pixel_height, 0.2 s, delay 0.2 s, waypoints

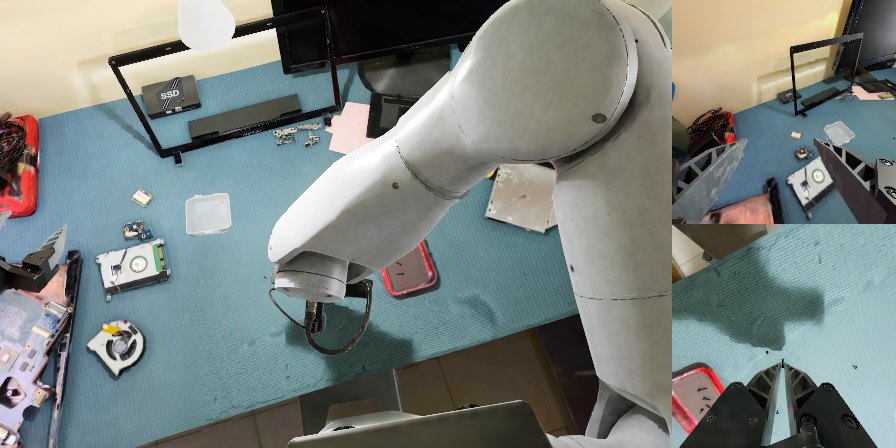R -19 787 126, 0 100 0, -99 0 16, 3. L -406 647 191, 18 57 80, 97 3 -24, 78. Camera 824, 0 96 29, 100 0 0

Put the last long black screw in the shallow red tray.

R361281041500501500498
